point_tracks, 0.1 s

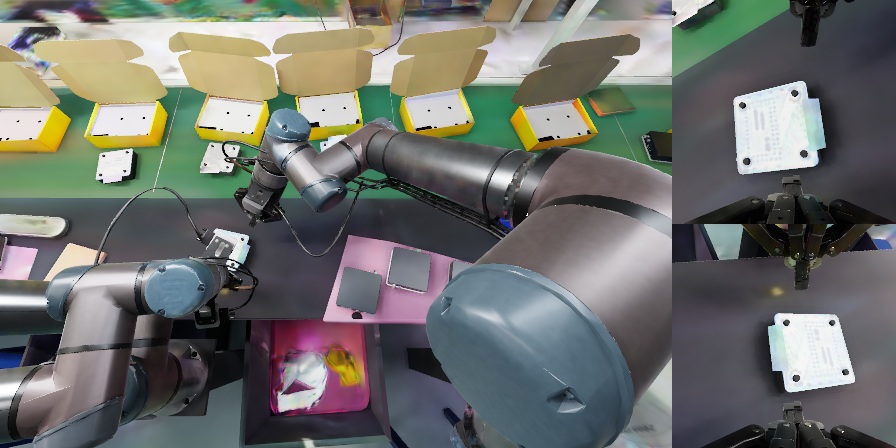R -214 -8 726, -43 55 71, -87 -47 -15, 0. L -281 114 674, -23 9 97, 87 47 16, 0. Camera 750, 0 -39 -92
0: (265.0, 191.6, 0.640)
1: (257.2, 222.8, 0.728)
2: (250.1, 219.1, 0.725)
10: (208.8, 275.6, 0.557)
11: (223.3, 273.1, 0.675)
12: (215.4, 269.3, 0.672)

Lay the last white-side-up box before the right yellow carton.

0: (257.1, 189.8, 0.645)
1: (249.9, 221.6, 0.731)
2: (242.7, 218.3, 0.727)
10: (204.4, 275.3, 0.558)
11: (218.0, 272.8, 0.675)
12: (209.9, 269.5, 0.671)
